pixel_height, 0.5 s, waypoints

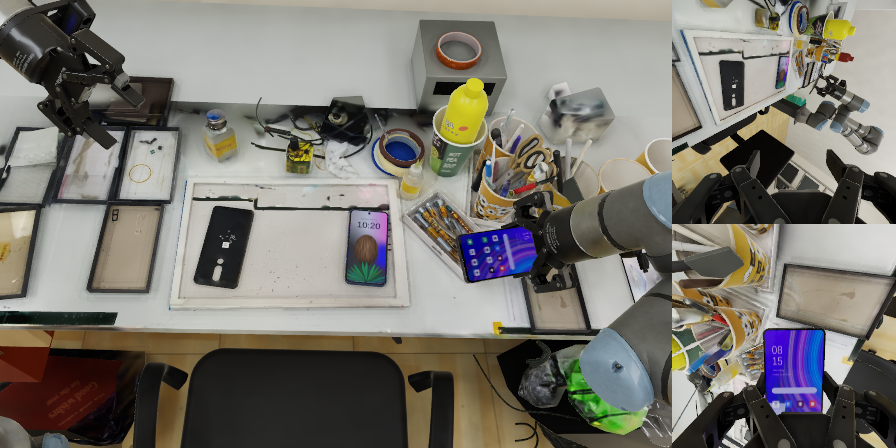R 309 748 386, -27 92 27, 19 32 -93, 74. L -249 570 466, 74 48 -46, 59 -79 13, 88. Camera 856, 4 87 50, 100 -4 0

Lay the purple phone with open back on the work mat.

R405214167549496551459 L237147231457515460500
